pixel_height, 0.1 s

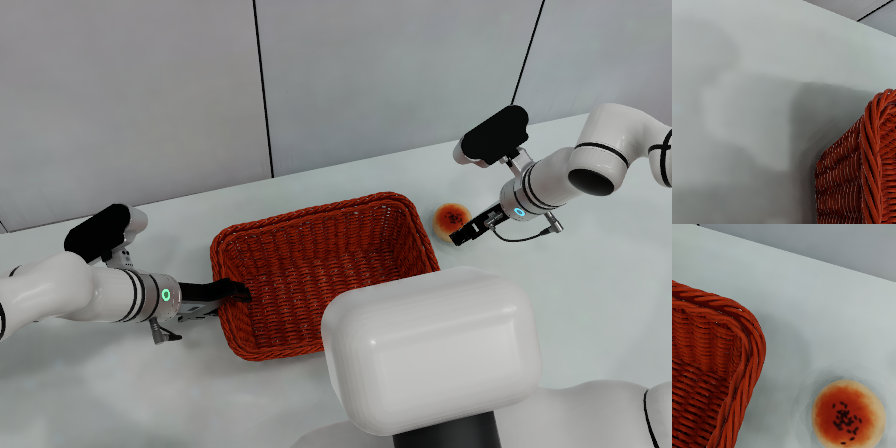R 200 947 566, -23 93 30, 79 0 61, 62. L -143 939 440, 44 83 35, 83 -52 19, 39. Camera 1012, 0 86 51, 100 0 0

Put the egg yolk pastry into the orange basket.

R476224065500500500500 L229304073500500501501
